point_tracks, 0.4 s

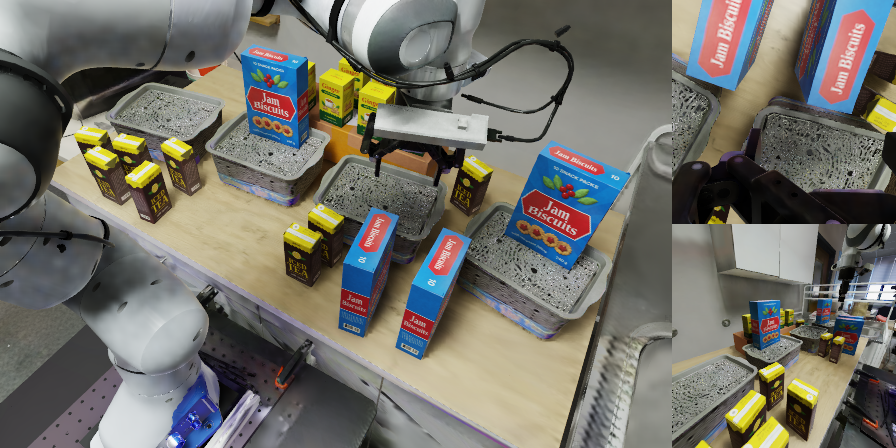R 111 -72 753, -5 67 74, -98 -17 8, 88. Camera 790, 2 -68 -73
0: (419.8, 115.1, 0.664)
1: (440.2, 184.0, 0.749)
2: (372.1, 173.1, 0.758)

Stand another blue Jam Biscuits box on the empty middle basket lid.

0: (451.1, 155.4, 0.637)
1: (470.4, 227.8, 0.712)
2: (401.2, 206.6, 0.739)
